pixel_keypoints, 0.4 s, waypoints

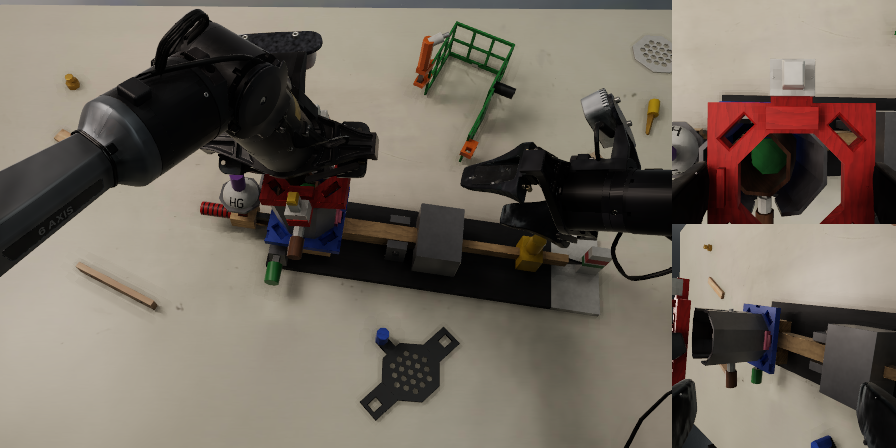R 162 -29 620, -76 -6 65, 59 38 72, 90. L -29 -63 621, 21 16 97, 97 5 -22, 88. Camera 705, 1 -44 -90

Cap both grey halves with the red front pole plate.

R782463500636425502677488497 L425325452498386469433383455
